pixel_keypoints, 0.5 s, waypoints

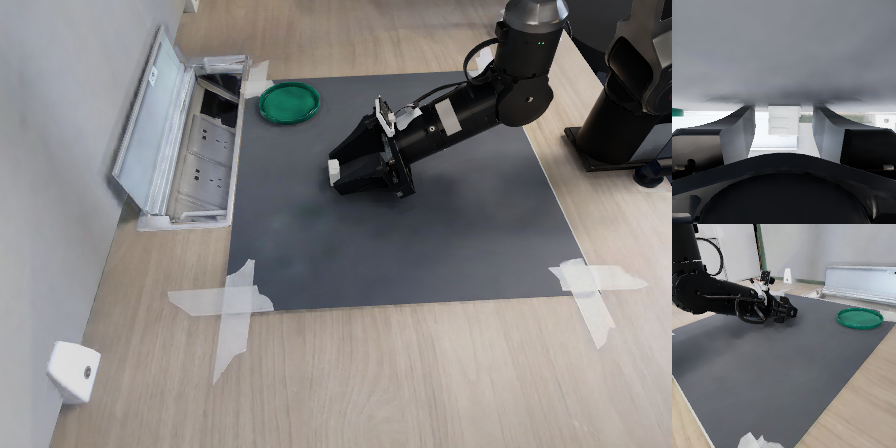R 8 -69 569, -87 37 33, 12 80 -59, 45. Camera 430, -2 -60 -80

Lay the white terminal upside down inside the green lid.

R592350488502388497509446491
